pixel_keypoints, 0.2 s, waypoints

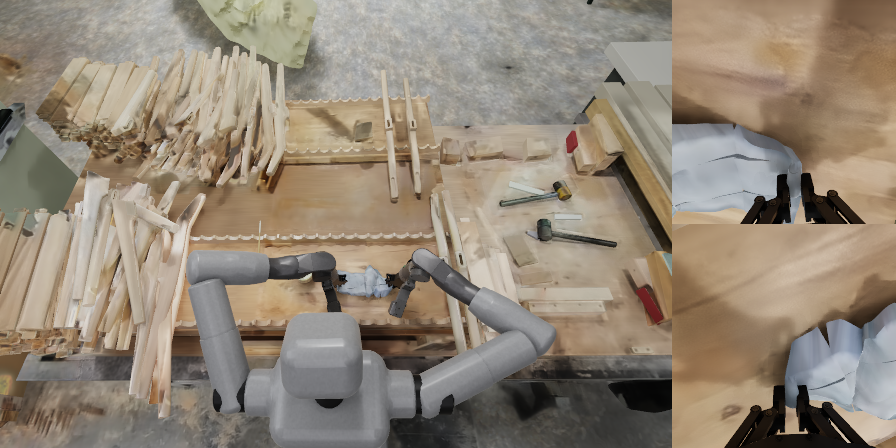R 201 220 1254, -21 37 90, -94 -34 -7, 9. L 6 219 1258, 20 38 90, -97 23 12, 9. Camera 1207, -2 -52 -85

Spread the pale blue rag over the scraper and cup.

R571579471557585476553583474 L493571475500584477505582477
